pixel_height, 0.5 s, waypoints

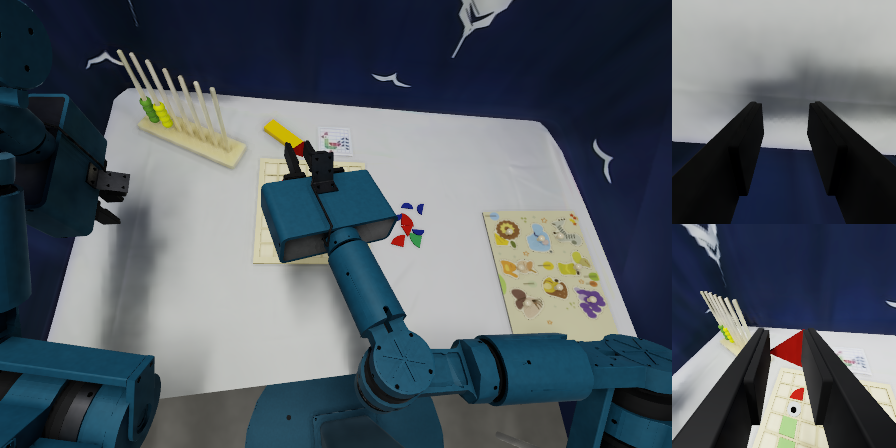R -5 387 259, -34 27 90, 94 17 31, 20. L -280 475 200, -1 100 0, 11 0 -99, 29. Camera 583, 11 92 37, 99 -12 0

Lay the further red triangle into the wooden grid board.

R254196097498466486498 L110208109500500500501
